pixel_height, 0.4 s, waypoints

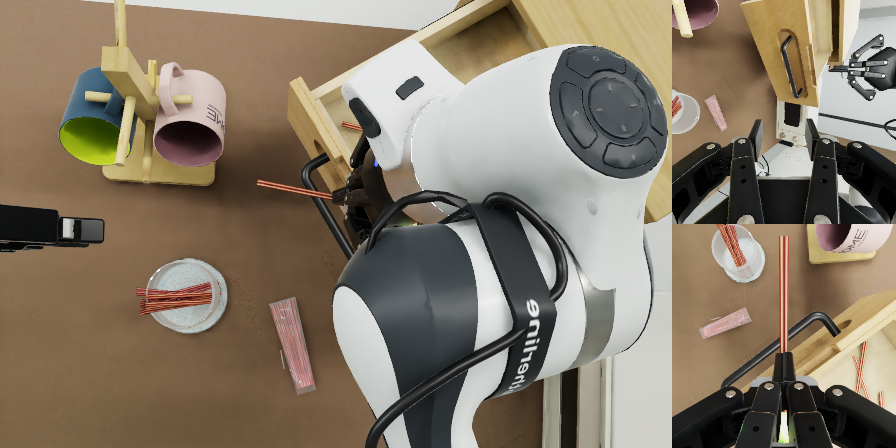R 66 639 87, -29 96 -1, 12 5 99, 3. L -173 626 50, 87 50 1, 50 -87 0, 44. Camera 1010, 9 99 10, 100 -9 0

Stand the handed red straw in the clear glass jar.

R264225356505490517497 L091234381500500500501
